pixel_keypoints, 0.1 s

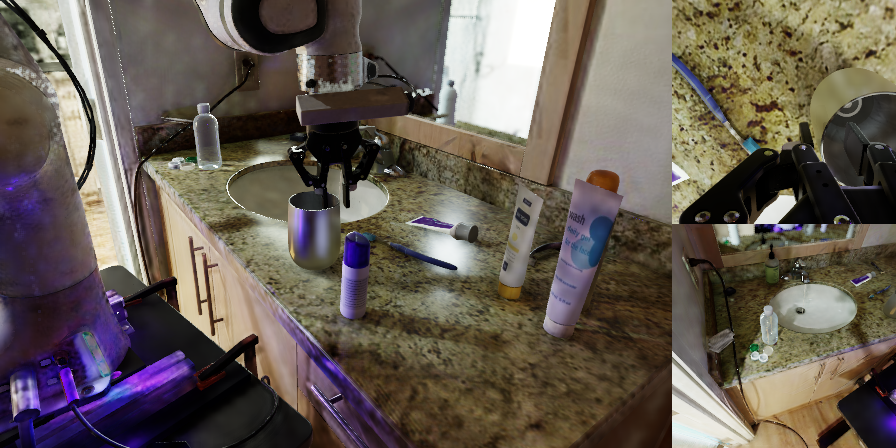R 0 -37 692, 4 89 45, -98 13 -17, 31. Camera 379, 1 -90 -44

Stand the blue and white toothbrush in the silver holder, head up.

R500290470517411470488416470
